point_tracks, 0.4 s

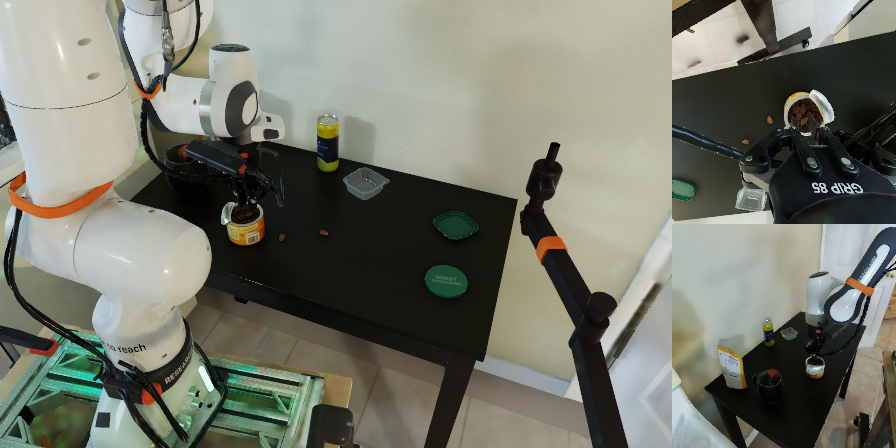R -195 -45 1105, -3 78 62, -82 -38 43, 27. Camera 792, 1 -75 -66
0: (242.9, 156.2, 1.030)
1: (255.3, 207.4, 1.094)
2: (239.3, 199.7, 1.115)

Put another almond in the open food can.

0: (297.8, 154.7, 1.077)
1: (292.0, 211.1, 1.098)
2: (273.2, 201.7, 1.122)
